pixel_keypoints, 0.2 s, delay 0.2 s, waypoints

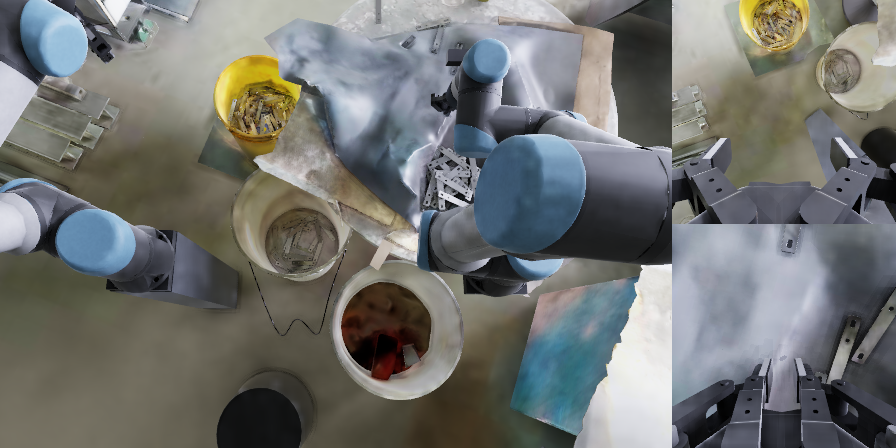R 277 -267 1063, 6 5 100, 100 4 -6, 19. L -433 -321 796, -1 19 98, 75 66 -12, 85. Camera 1033, 1 -23 -97

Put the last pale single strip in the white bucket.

R654318506634339506651345504 L214159500
